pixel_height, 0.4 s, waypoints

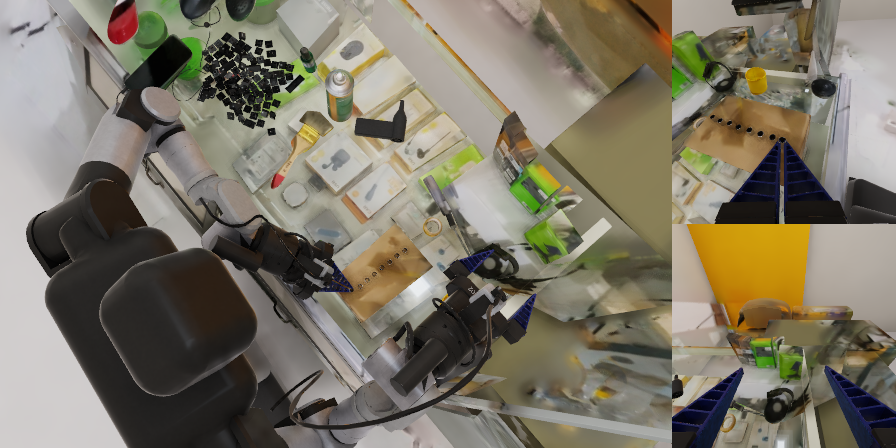R 307 1093 126, 73 24 64, 67 -1 -75, 103. L 22 1288 123, 80 48 -36, -47 13 -87, 6. Camera 1379, 0 98 20, 100 0 0

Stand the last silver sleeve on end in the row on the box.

R511275286500500500501 L348289085488492490494
